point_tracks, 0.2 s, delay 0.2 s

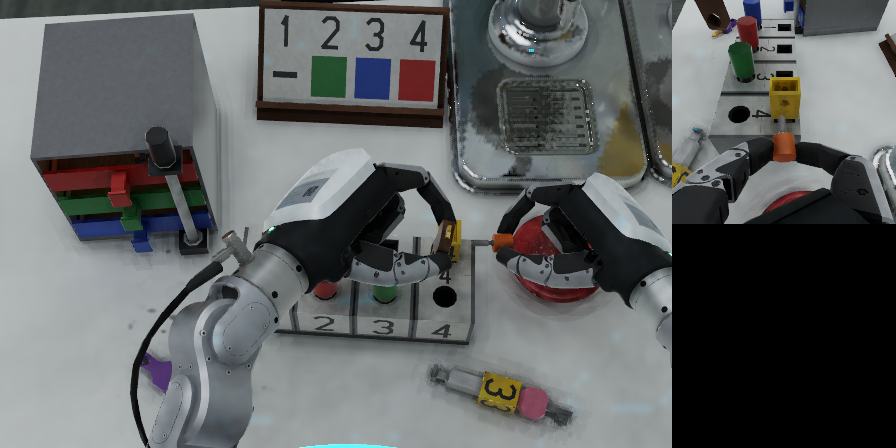R 162 17 847, -84 20 50, 8 -87 48, 15, tips 11 116 166, 7 153 174, -1 112 105, -22 117 102, -41 128 102. L 90 14 746, 92 30 25, 18 -90 40, 27, tips 13 112 162, 20 160 176, 17 111 102, 38 117 97, 57 126 93. Camera 843, -3 -48 -88
0: (631.1, 216.4, 0.787)
1: (504.9, 258.4, 0.838)
2: (504.3, 225.7, 0.855)
3: (0.011, 0.116, 0.166)
4: (0.007, 0.153, 0.174)
5: (-0.001, 0.112, 0.105)
6: (-0.022, 0.117, 0.102)
7: (-0.041, 0.128, 0.102)
10: (310.1, 196.8, 0.717)
11: (445.9, 215.2, 0.755)
12: (438.6, 265.4, 0.737)
13: (0.013, 0.112, 0.162)
14: (0.020, 0.160, 0.176)
15: (0.017, 0.111, 0.102)
16: (0.038, 0.117, 0.097)
17: (0.057, 0.126, 0.093)

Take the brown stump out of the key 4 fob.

0: (630.8, 216.4, 0.787)
1: (504.5, 251.2, 0.842)
2: (504.2, 232.7, 0.851)
3: (0.011, 0.117, 0.166)
4: (0.007, 0.152, 0.174)
10: (304.2, 218.6, 0.678)
11: (426.5, 273.3, 0.730)
12: (417.8, 295.4, 0.725)
